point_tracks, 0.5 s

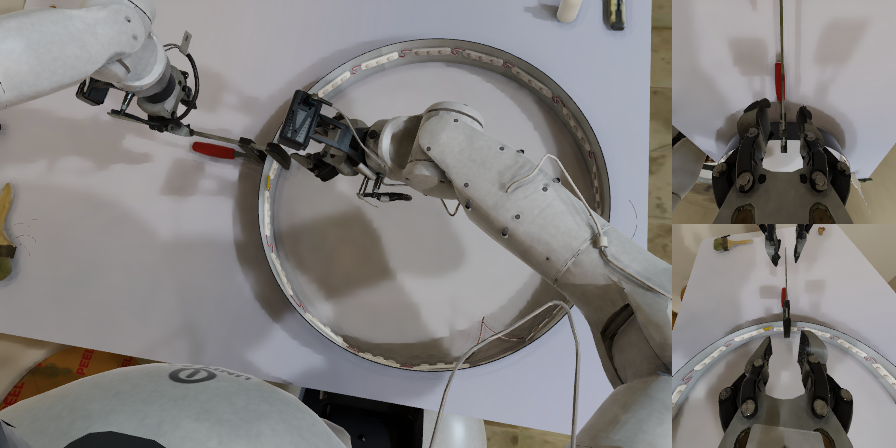R -53 -119 772, -76 -13 64, 31 -93 18, 37. L -249 -176 839, 5 20 98, 31 -94 17, 33. Camera 845, -20 -24 -95
0: (364.3, 148.0, 0.695)
1: (294.8, 162.3, 0.767)
2: (306.9, 127.9, 0.777)
10: (154.3, 82.3, 0.722)
11: (189.5, 101.9, 0.844)
12: (177.8, 131.2, 0.835)

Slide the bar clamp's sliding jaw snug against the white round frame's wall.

0: (365.6, 147.6, 0.695)
1: (295.9, 162.3, 0.766)
2: (308.3, 127.1, 0.776)
10: (153.5, 83.1, 0.722)
11: (188.4, 102.5, 0.845)
12: (176.5, 131.9, 0.835)
